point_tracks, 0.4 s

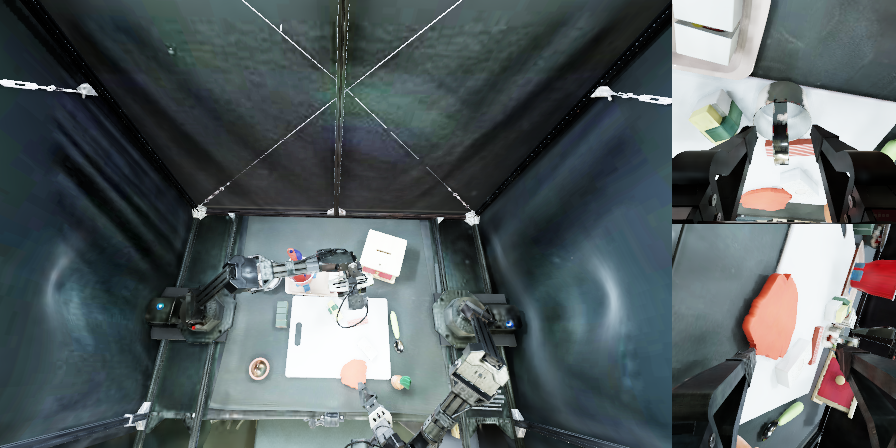R 87 531 923, -48 -38 79, -31 -77 -55, 62. L 54 264 1051, 4 71 70, 98 -15 10, 43. Camera 1127, 2 -44 -90
0: (386.3, 425.1, 0.828)
1: (366.5, 395.8, 0.946)
2: (359.9, 384.2, 0.900)
10: (350.7, 277.2, 0.967)
11: (359.3, 295.0, 1.054)
12: (342.3, 298.0, 1.048)

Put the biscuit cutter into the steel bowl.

0: (386.4, 425.0, 0.828)
1: (366.5, 395.8, 0.946)
2: (359.9, 384.1, 0.901)
10: (350.8, 277.2, 0.963)
11: (360.0, 295.2, 1.049)
12: (342.7, 298.3, 1.043)
